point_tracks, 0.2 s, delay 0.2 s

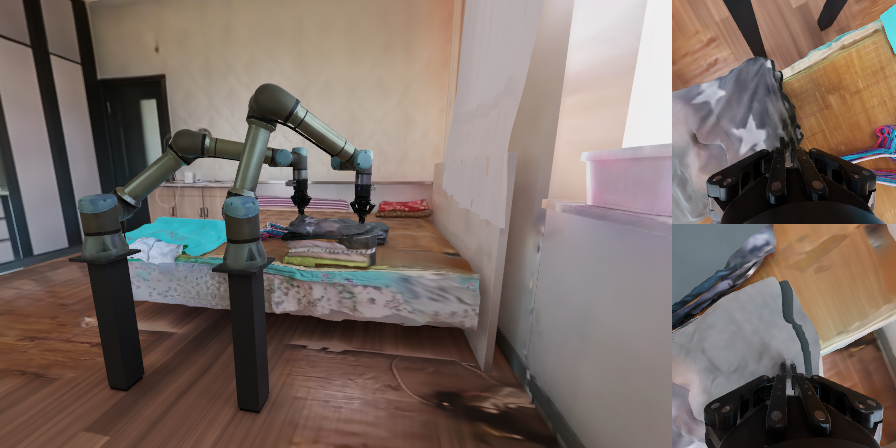R 123 -18 1334, -1 98 18, 80 12 -59, 9. L -181 -62 1461, 0 98 19, -79 -11 60, 9. Camera 438, 0 -98 -18
0: (362.6, 195.0, 1.313)
1: (359.2, 219.9, 1.343)
2: (364.5, 220.6, 1.326)
10: (300.6, 188.9, 1.438)
11: (299.2, 211.8, 1.469)
12: (303.3, 212.3, 1.452)

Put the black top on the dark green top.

0: (363.0, 195.8, 1.314)
1: (360.6, 220.8, 1.341)
2: (364.1, 221.2, 1.329)
10: (300.5, 190.4, 1.440)
11: (299.6, 213.3, 1.469)
12: (302.4, 213.6, 1.457)
